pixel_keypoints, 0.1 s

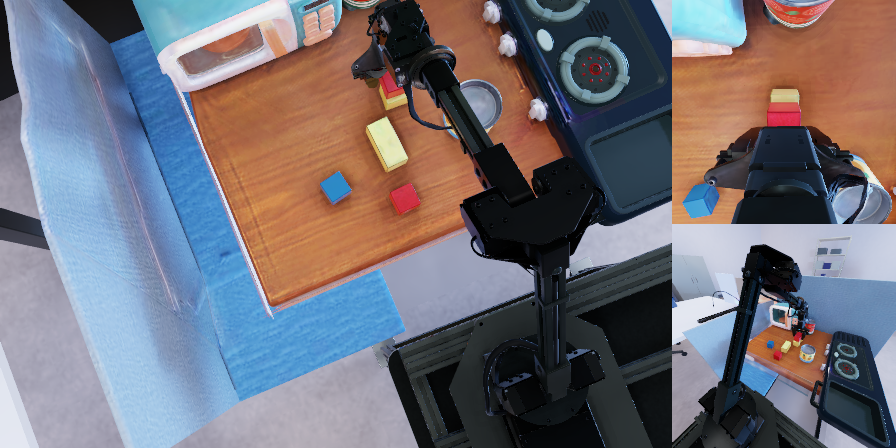R 66 -191 933, 1 11 99, 94 -34 3, 39. Camera 956, 0 -11 -99

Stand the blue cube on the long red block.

R562202469529271473579245473
